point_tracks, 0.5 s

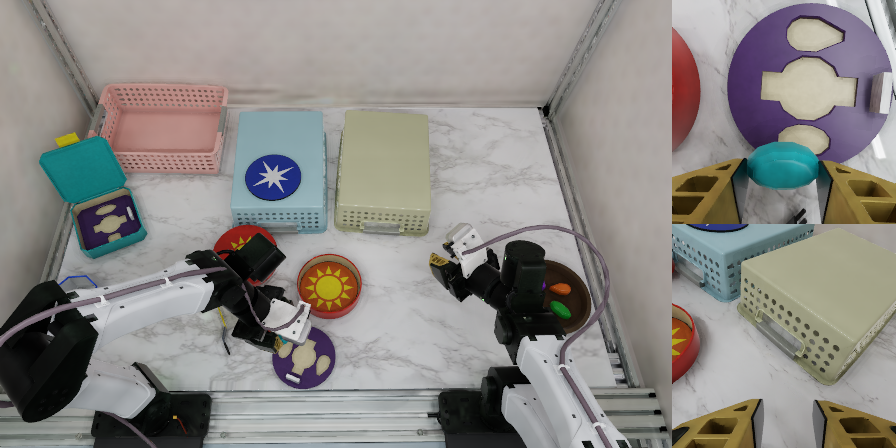R 195 53 940, -54 -42 73, 76 -61 21, 27. L -100 200 936, 40 55 73, -34 83 -44, 36. Camera 969, 1 -51 -86
0: (490.4, 285.5, 0.851)
1: (432.0, 260.8, 0.935)
2: (450.4, 244.8, 0.944)
10: (247.8, 303.9, 0.849)
11: (276.3, 346.5, 0.924)
12: (287.9, 318.6, 0.949)

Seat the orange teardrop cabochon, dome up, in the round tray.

0: (513.1, 287.8, 0.838)
1: (464.7, 261.1, 0.942)
2: (487.2, 260.0, 0.954)
10: (247.6, 306.7, 0.854)
11: (279.0, 340.2, 0.937)
12: (283.3, 330.3, 0.945)
